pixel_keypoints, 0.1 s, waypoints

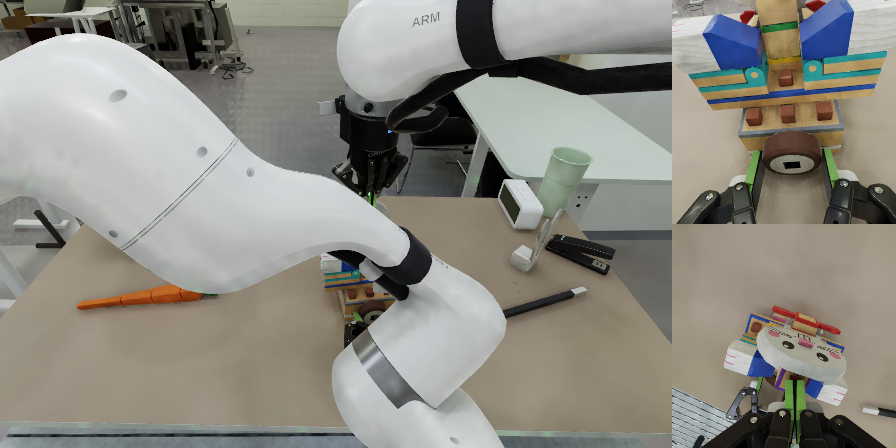R 53 -32 625, -2 80 60, 87 -28 40, 0. L 67 165 651, -16 -18 97, 99 -7 15, 51. Camera 562, 1 -78 -62

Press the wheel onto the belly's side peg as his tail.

R537383510527484505539478508 L554679516542628509526630518
